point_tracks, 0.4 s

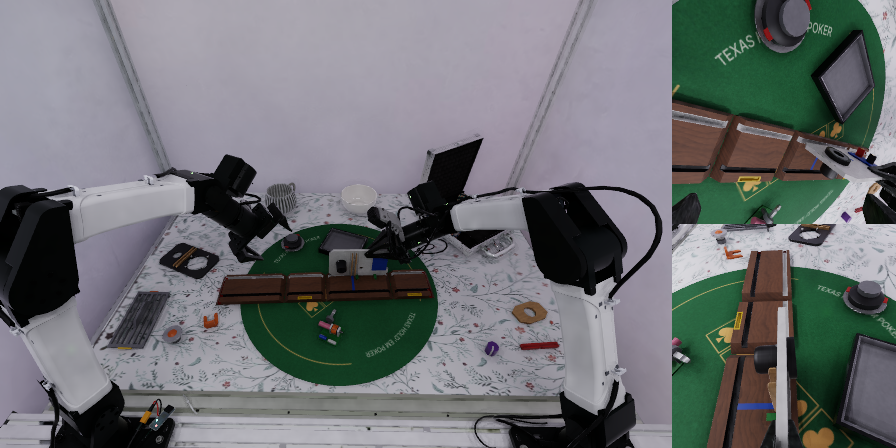R 83 72 781, -87 39 28, -4 -63 77, 6. L -148 44 750, 48 45 76, 71 -71 -3, 94. Camera 655, 0 -76 -65
0: (415.2, 234.5, 0.747)
1: (370.0, 256.9, 0.771)
2: (368.8, 249.5, 0.791)
10: (237.8, 219.0, 0.659)
11: (290.6, 225.4, 0.748)
12: (256.8, 259.2, 0.751)

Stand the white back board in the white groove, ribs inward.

0: (413.5, 235.5, 0.751)
1: (368.7, 257.5, 0.778)
2: (367.8, 251.8, 0.793)
10: (237.8, 218.9, 0.659)
11: (290.7, 225.3, 0.748)
12: (256.7, 259.2, 0.751)
